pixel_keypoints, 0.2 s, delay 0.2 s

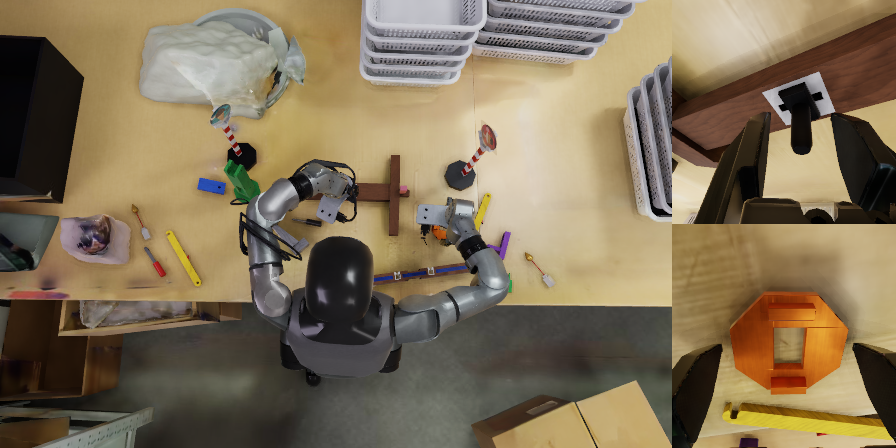R 286 7 1354, 0 20 98, 20 -96 20, 81. L 30 -90 1336, 21 -1 98, -87 -47 18, 37. Camera 1340, 0 -22 -98

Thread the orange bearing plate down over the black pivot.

R620489502607534501614474502 L502443500501439501522456499
